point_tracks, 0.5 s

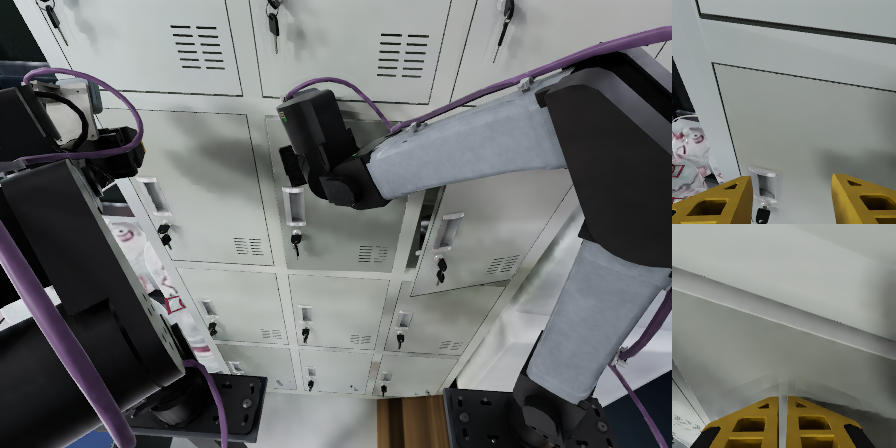R -46 -128 614, -21 -38 90, 95 -29 10, 0. L -341 -127 554, -12 -47 88, 99 -15 5, 35. Camera 525, 2 -68 -73
0: (321.2, 165.8, 0.506)
1: (303.6, 150.7, 0.613)
2: (314.8, 147.6, 0.615)
10: (75.2, 167.7, 0.449)
11: (133.5, 139.6, 0.556)
12: (97.1, 144.6, 0.553)

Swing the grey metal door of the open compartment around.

0: (317.8, 155.3, 0.507)
1: (300.0, 136.5, 0.609)
2: (311.4, 134.2, 0.612)
10: (75.1, 167.7, 0.449)
11: (133.5, 139.6, 0.556)
12: (97.2, 144.6, 0.553)
